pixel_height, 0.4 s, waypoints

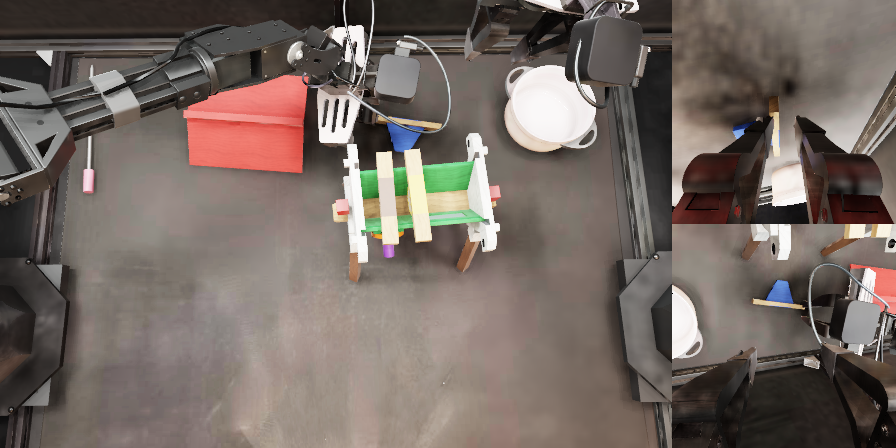R 163 475 281, -29 95 -14, -95 -30 -7, 49. L 47 671 311, 53 85 7, 14 -17 97, 15. Camera 705, -1 98 20, 100 1 0

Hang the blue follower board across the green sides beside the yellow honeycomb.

R497054230500500500502 L375116019499502502501
